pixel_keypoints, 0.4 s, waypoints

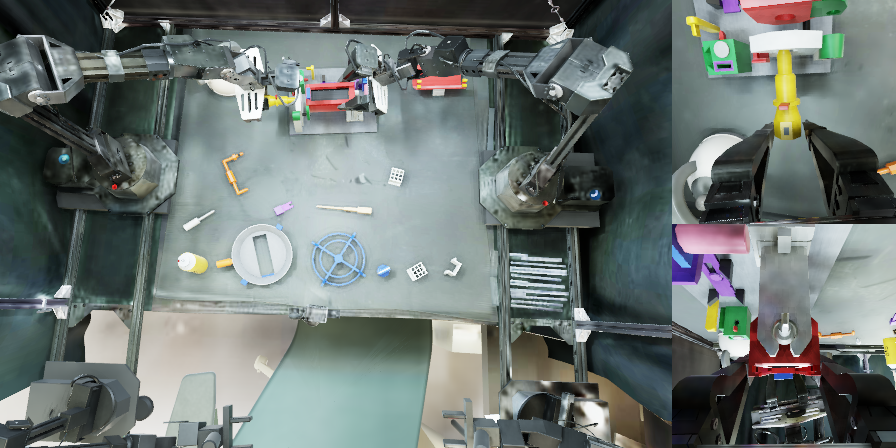R 13 -301 982, -83 15 54, 6 98 -19, 52. L -168 -292 995, 21 4 98, 4 100 -4, 27. Camera 1016, 0 -18 -98

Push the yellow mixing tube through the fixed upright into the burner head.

R551282500505299496505317504 L414288500435321501434309499
